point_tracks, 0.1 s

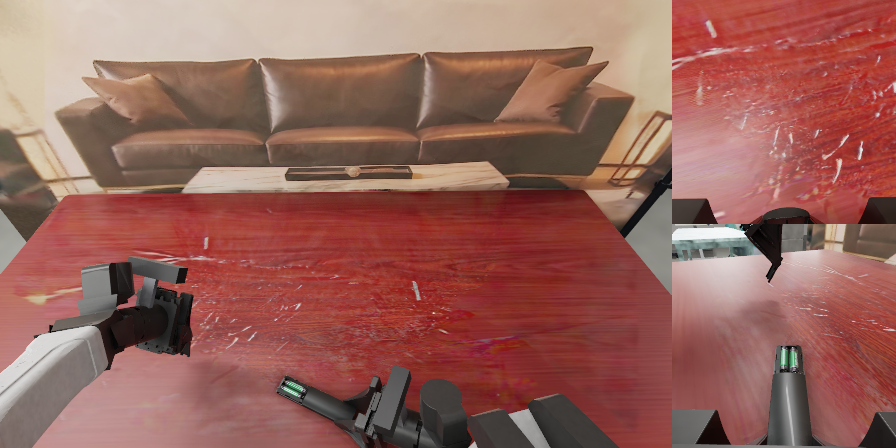R 15 340 651, -88 -10 47, 42 -62 66, 33. L -293 210 682, 16 10 98, 97 18 -18, 32. Camera 703, 0 -73 -69
0: (410.2, 440.6, 0.596)
1: (338.4, 429.8, 0.634)
2: (350.5, 401.0, 0.669)
10: (133.1, 352.5, 0.564)
11: (191.2, 339.8, 0.677)
12: (166.3, 333.2, 0.686)

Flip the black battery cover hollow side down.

0: (410.9, 446.8, 0.596)
1: (341.3, 433.3, 0.641)
2: (350.4, 411.9, 0.669)
10: (131.7, 350.1, 0.575)
11: (193.5, 325.3, 0.683)
12: (175.8, 317.3, 0.693)
